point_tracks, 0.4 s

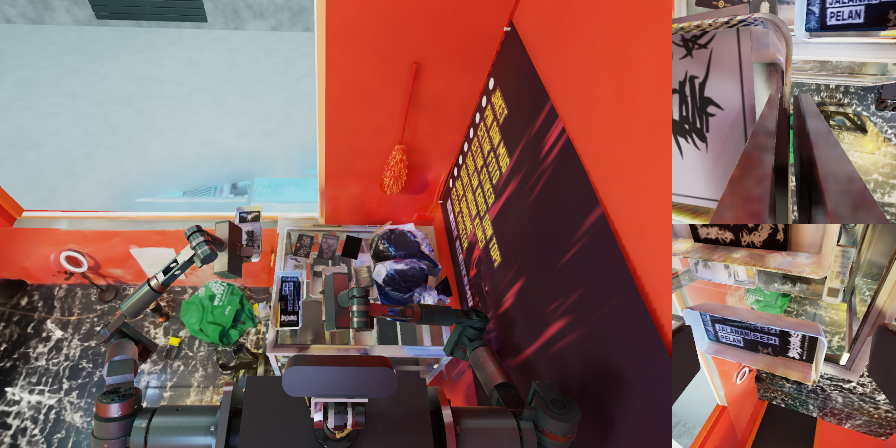R -34 250 1209, -32 30 90, 5 95 -30, 79. L -279 109 1253, 25 30 92, 6 94 -33, 2. Camera 1291, 3 -57 -82
0: (337.8, 301.8, 1.101)
1: (324.2, 290.5, 1.224)
2: (325.5, 323.8, 1.194)
10: (227.4, 249.7, 1.142)
11: (246.6, 262.5, 1.249)
12: (246.6, 255.6, 1.256)

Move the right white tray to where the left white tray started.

0: (374.0, 282.4, 1.087)
1: (359.3, 272.7, 1.212)
2: (361.2, 306.2, 1.182)
10: (227.4, 249.7, 1.142)
11: (246.6, 262.2, 1.249)
12: (246.6, 255.9, 1.256)
